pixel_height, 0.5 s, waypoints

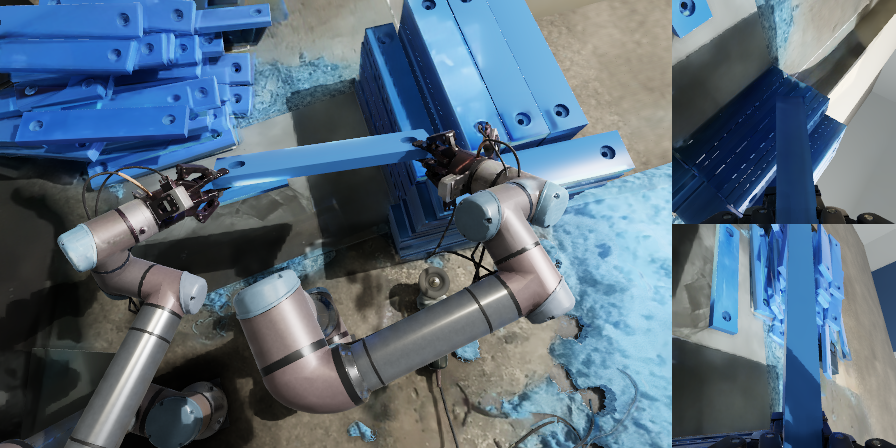R 185 807 410, -56 55 62, -10 -79 61, 26. L -241 805 342, 70 38 61, -10 -79 61, 27. Camera 1265, 0 96 29, 100 0 0

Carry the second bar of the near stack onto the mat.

R342170337500491501474 L169208341496466519474
